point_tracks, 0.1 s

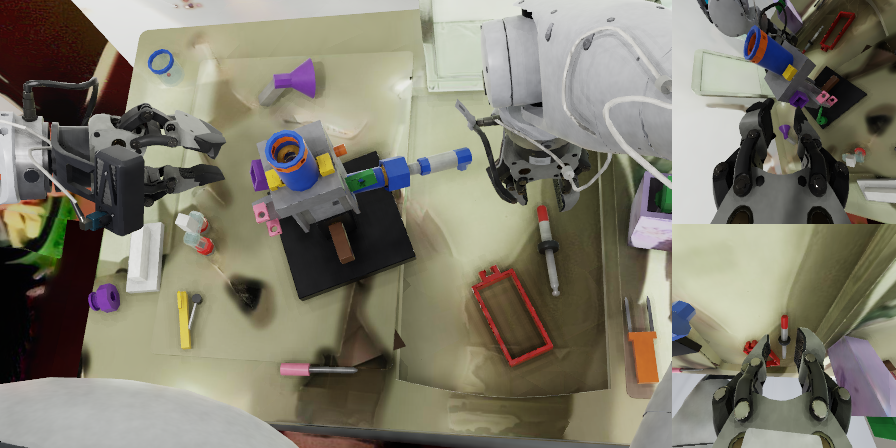R 236 -35 847, 23 45 87, 97 -14 -18, 33. L -121 -65 716, 95 -4 32, -12 88 46, 24. Camera 847, -23 -33 -92
0: (542.2, 137.0, 0.743)
1: (516.9, 197.3, 0.852)
2: (564.2, 190.6, 0.842)
10: (82.4, 158.9, 0.678)
11: (211.4, 178.2, 0.726)
12: (213.2, 136.2, 0.705)

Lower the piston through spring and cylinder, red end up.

0: (544.3, 139.5, 0.749)
1: (519.1, 199.3, 0.858)
2: (566.3, 193.2, 0.847)
10: (82.4, 159.3, 0.678)
11: (211.5, 178.6, 0.726)
12: (213.2, 136.4, 0.705)
